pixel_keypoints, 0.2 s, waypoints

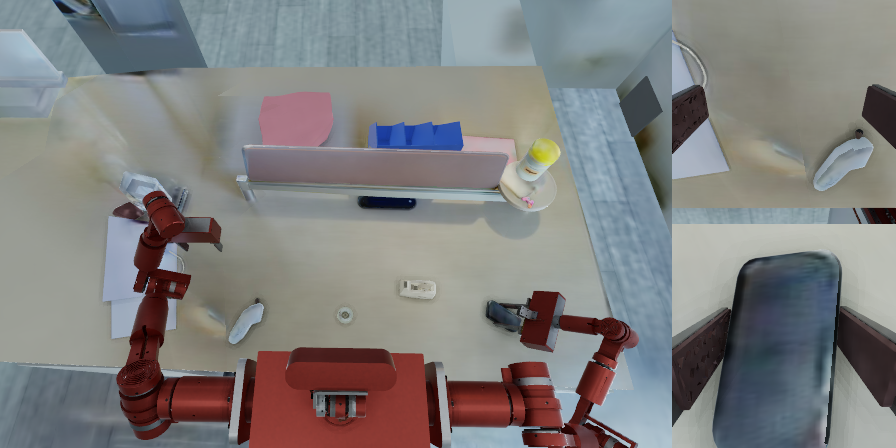R 521 287 1177, -52 10 85, 44 -82 37, 59. L -391 68 1100, 2 39 92, 100 1 -3, 94. Camera 1213, -1 -41 -91

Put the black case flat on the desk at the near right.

R701642502661651503667622500
